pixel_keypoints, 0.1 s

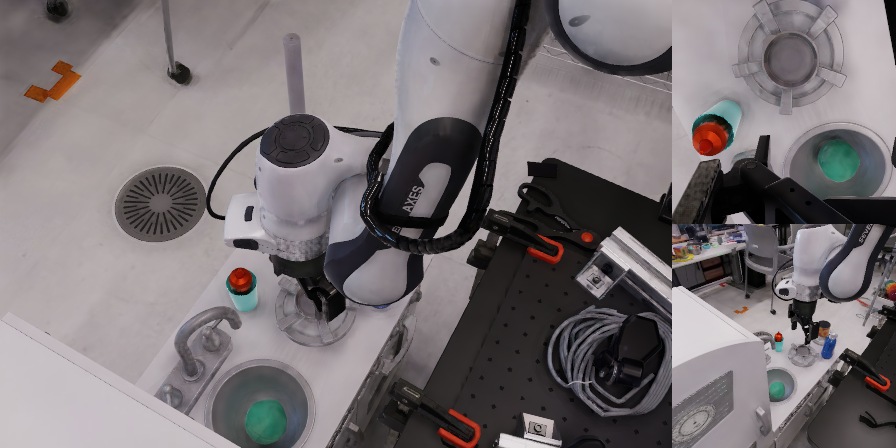R -48 97 1004, -2 53 85, 65 65 -39, 85. Camera 1059, 0 -53 -85

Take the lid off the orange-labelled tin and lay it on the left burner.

R468538492447564494496643491
